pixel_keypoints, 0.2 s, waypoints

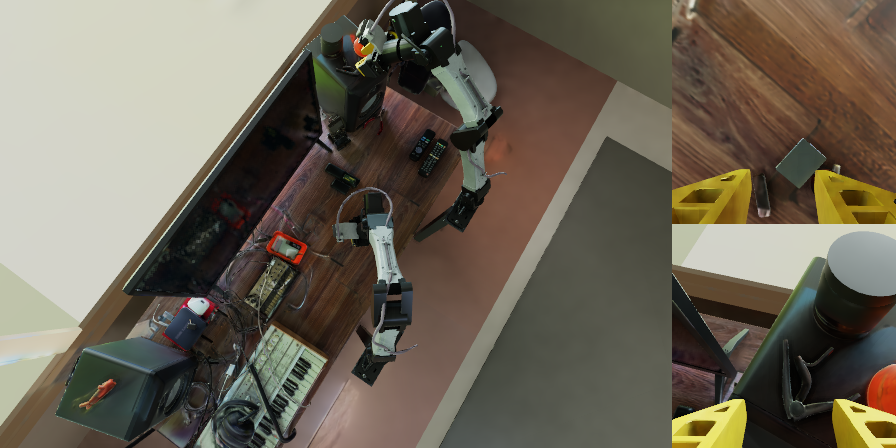R 76 -473 997, -74 -14 66, 33 -93 16, 41. L 61 34 1203, -35 16 92, -13 -98 12, 30. Camera 1251, 0 -20 -98

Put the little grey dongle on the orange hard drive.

R562242500523270500530238501 L538505504521501503524526503
